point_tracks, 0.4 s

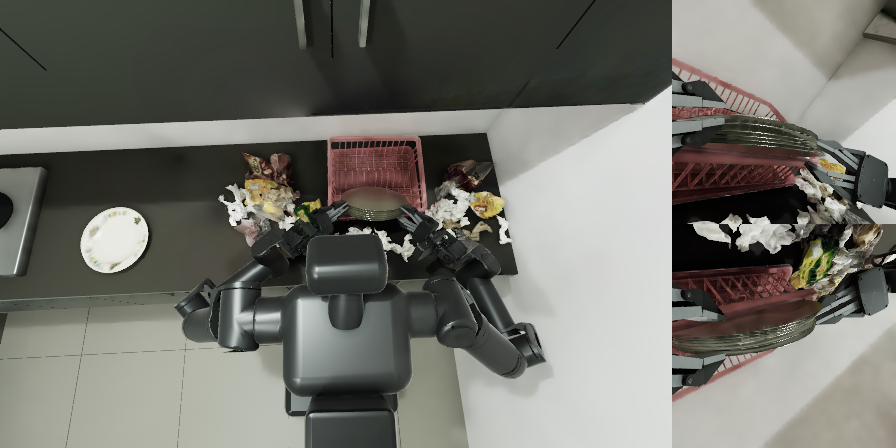R 230 -38 1151, -68 -61 40, 31 -73 -60, 35. L 22 -61 1146, 74 -57 35, 29 75 60, 12. Camera 1238, 0 -30 -95
0: (430.7, 234.9, 1.104)
1: (399.5, 219.0, 1.168)
2: (406.4, 206.9, 1.135)
10: (315.8, 226.2, 1.104)
11: (343.8, 209.6, 1.156)
12: (341.2, 202.4, 1.137)

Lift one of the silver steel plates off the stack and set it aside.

0: (427.0, 234.5, 1.101)
1: (396.1, 218.3, 1.165)
2: (402.7, 206.5, 1.132)
10: (315.7, 226.1, 1.104)
11: (343.8, 209.6, 1.156)
12: (341.2, 202.3, 1.137)
